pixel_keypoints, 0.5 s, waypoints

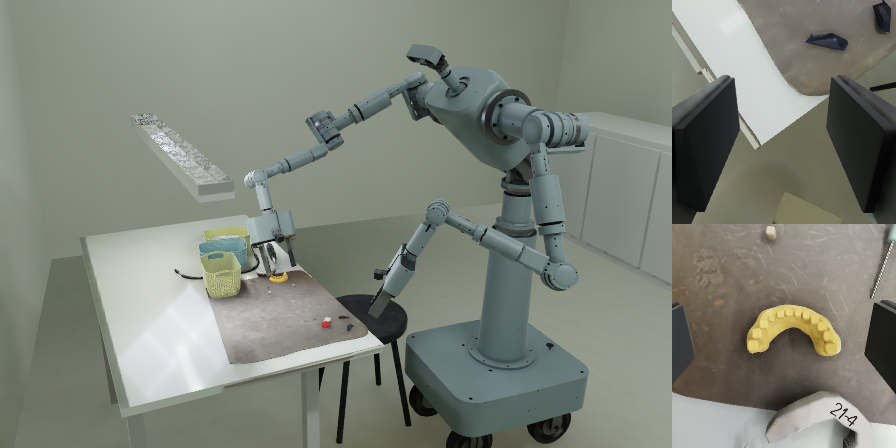R -184 139 2000, 24 97 -3, -83 19 -52, 88. L 108 225 1624, -47 80 37, 17 -34 93, 46. Camera 866, 0 -94 -34

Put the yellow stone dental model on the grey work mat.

R436516500456564498430573501 L562573501540616499539630504
